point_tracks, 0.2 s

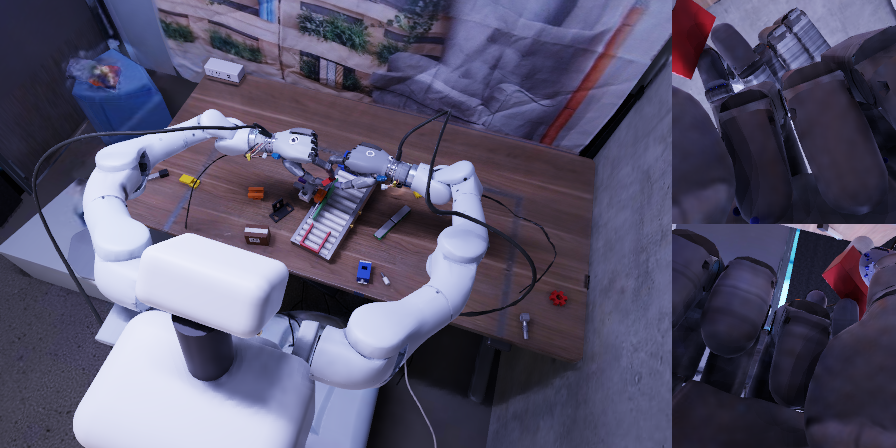R -5 -127 1233, -64 29 71, 50 86 10, 29, tips -50 -145 239, -47 -184 240, -19 -135 144, 4 -133 146, 21 -137 140. L -26 -123 1228, 63 38 68, 77 -39 -50, 21, tips -79 151 215, -79 183 216, -35 142 113, -14 142 110, 7 145 107. Camera 1221, 0 -51 -86
0: (364.1, 160.2, 1.148)
1: (329.6, 169.4, 1.231)
2: (338.5, 185.2, 1.236)
3: (-0.050, -0.145, 0.239)
4: (-0.047, -0.184, 0.240)
5: (-0.019, -0.135, 0.144)
6: (0.004, -0.133, 0.146)
7: (0.021, -0.137, 0.140)
10: (296.1, 157.5, 1.146)
11: (332.3, 175.2, 1.218)
12: (320.9, 181.9, 1.238)
13: (-0.079, 0.151, 0.215)
14: (-0.079, 0.183, 0.216)
15: (-0.035, 0.142, 0.113)
16: (-0.014, 0.142, 0.110)
17: (0.007, 0.145, 0.107)

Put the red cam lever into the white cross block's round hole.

0: (362.2, 161.7, 1.150)
1: (328.0, 171.0, 1.233)
2: (336.8, 186.4, 1.238)
10: (296.1, 157.5, 1.146)
11: (329.4, 177.0, 1.223)
12: (323.7, 180.2, 1.233)
15: (-0.035, 0.142, 0.114)
